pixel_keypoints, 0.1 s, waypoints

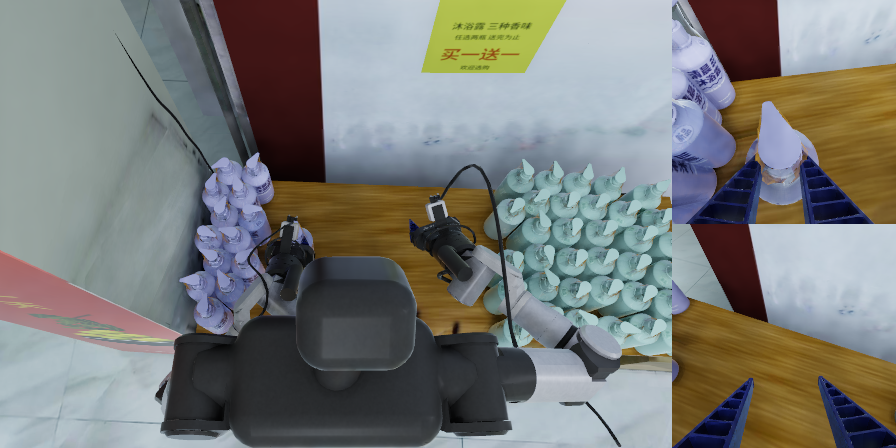R 228 -17 1298, -28 -49 82, 94 -33 12, 62. L -106 36 1348, 12 -51 85, 99 15 -5, 33. Camera 1474, 0 -34 -94

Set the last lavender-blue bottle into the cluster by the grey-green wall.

R606526500570499500601482501 L444589479457548480449546479
